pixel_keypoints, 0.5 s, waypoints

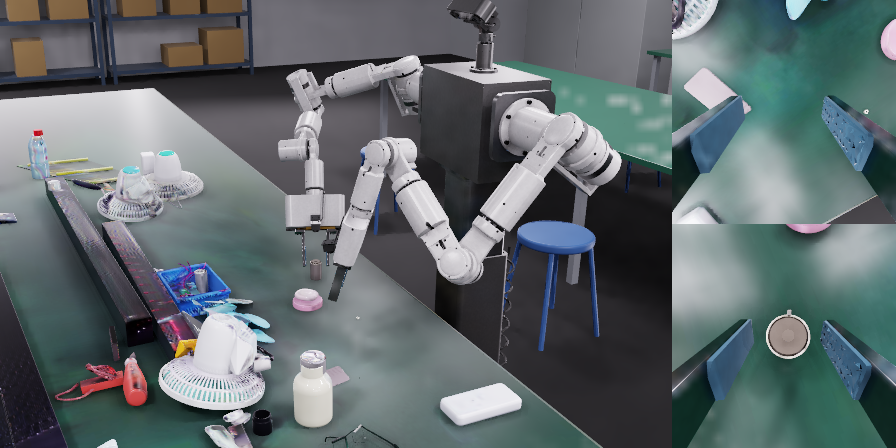R -54 101 2143, 3 98 -18, -100 2 -5, 53. L 2 139 1725, -26 89 38, 18 -34 92, 63. Camera 880, 0 -94 -34

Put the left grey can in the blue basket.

R480494501496558501466559501 L516523500504583500497607500
